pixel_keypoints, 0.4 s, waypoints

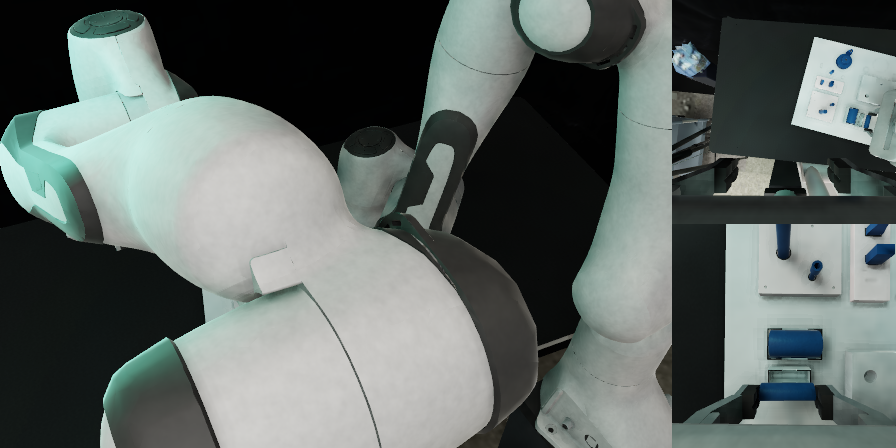R 42 80 1167, -2 68 73, -22 -72 66, 48. L -221 5 869, -2 69 73, 89 -32 33, 78. Camera 961, 0 -69 -72

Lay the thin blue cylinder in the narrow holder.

R527505514527587525523570500
